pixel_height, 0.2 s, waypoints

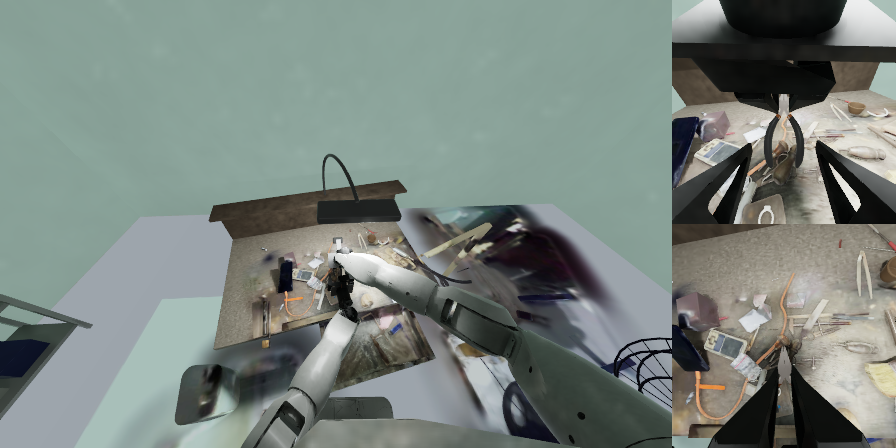R 4 792 506, -16 86 47, 98 10 15, 14. L 12 823 454, -20 11 97, 98 7 20, 75. Base. Camera 955, 0 72 69, 100 0 0

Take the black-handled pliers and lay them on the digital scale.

R336261162500500500486 L338274132500500500501 B500500500
